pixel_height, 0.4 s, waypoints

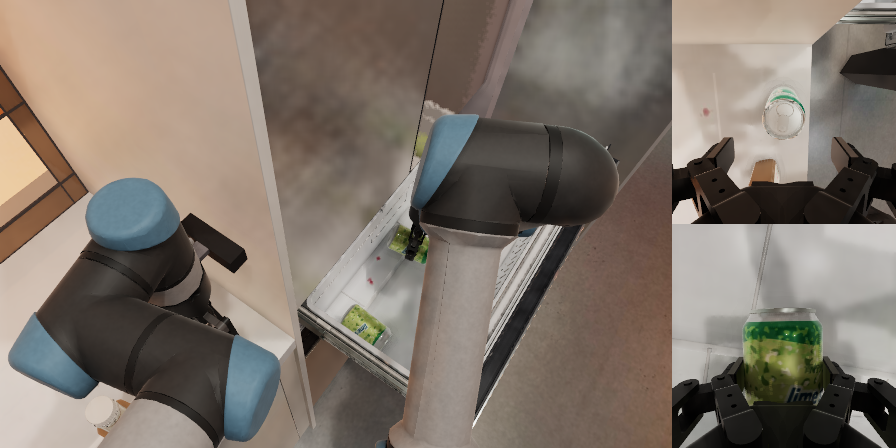R 194 1068 625, -10 98 -14, -37 -17 -91, 63. L -190 672 261, 0 100 0, 81 0 -59, 85. Camera 1152, 0 84 54, 100 0 0

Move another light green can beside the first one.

R386296080472521511477 L202326480499500500501
